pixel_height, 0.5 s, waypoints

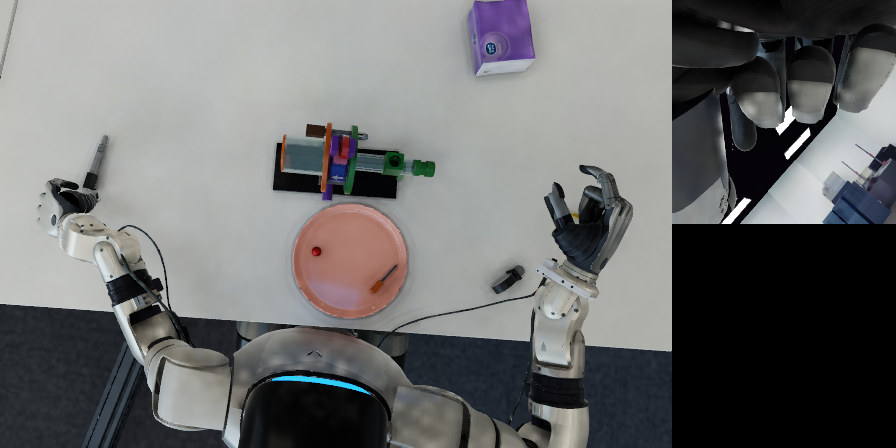R 288 630 132, -45 20 87, -70 53 -48, 28, tips -12 -77 125, -13 -118 124, -1 -82 78, 13 -84 74, 29 -88 66. L -423 867 163, 19 74 65, -96 1 27, 27, tips 20 70 133, 19 109 132, 20 80 83, 32 82 74, 44 86 63. Camera 899, 0 99 12, 100 0 0

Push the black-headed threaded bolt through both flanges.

R572180270500500500503t501499500i500501500r500500500 L081191028500499501504t500501500i500499500m500500500
